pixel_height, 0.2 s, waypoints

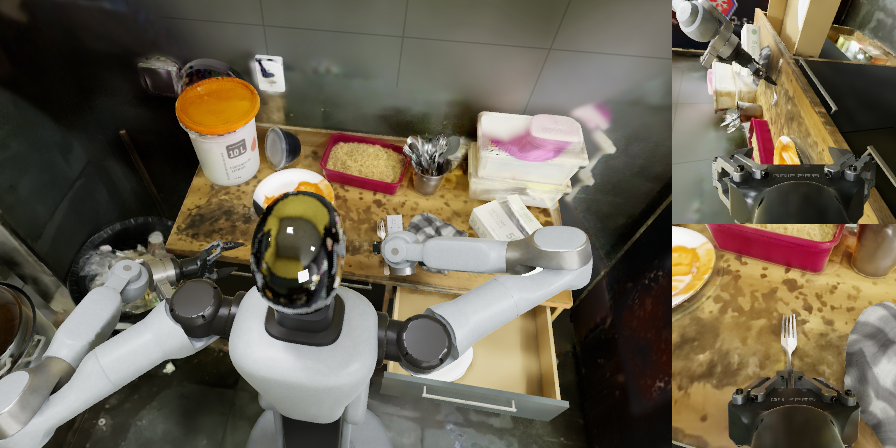R 144 1188 790, -4 81 58, 100 0 7, 7. L -261 1075 680, 80 38 47, -32 93 -19, 99. Camera 1205, 0 81 59, 100 0 0

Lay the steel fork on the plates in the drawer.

R384244030500500500493 L241257130500500500501
